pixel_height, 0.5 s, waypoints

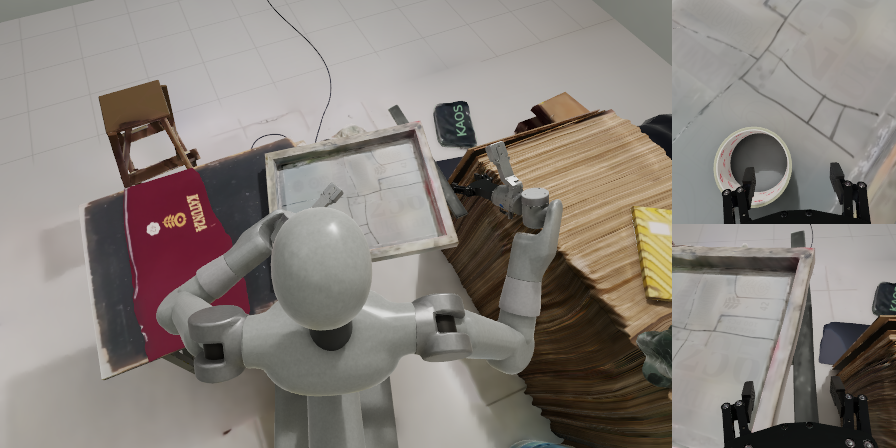R 386 983 678, -36 60 72, 90 1 44, 71. L -8 1123 607, 46 75 47, 74 -4 -67, 71. Camera 1244, 0 88 48, 100 0 0

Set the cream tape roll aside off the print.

L335228103500500500465
